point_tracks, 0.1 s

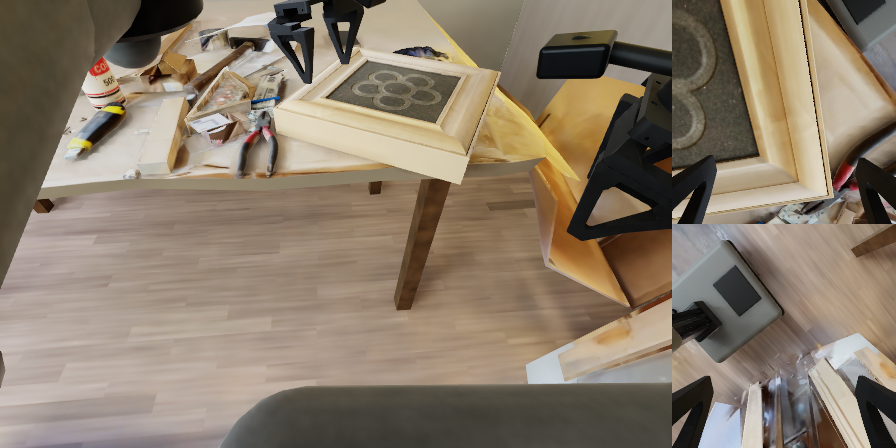R 231 -23 296, -17 58 79, 61 -57 55, 89. L -15 -243 508, 16 77 62, -61 57 -55, 89. Base. Camera 321, 0 -69 -72
0: (751.3, 69.8, 0.201)
1: (582.7, 233.9, 0.266)
2: (604.6, 168.4, 0.326)
10: (309.7, -32.2, 0.434)
11: (302.4, 77.2, 0.478)
12: (347.3, 55.0, 0.538)
base: (0.000, 0.000, 0.000)

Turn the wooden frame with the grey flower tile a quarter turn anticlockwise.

0: (751.6, 69.6, 0.200)
1: (582.8, 234.1, 0.266)
2: (604.8, 168.1, 0.326)
base: (0.008, 0.006, -0.012)
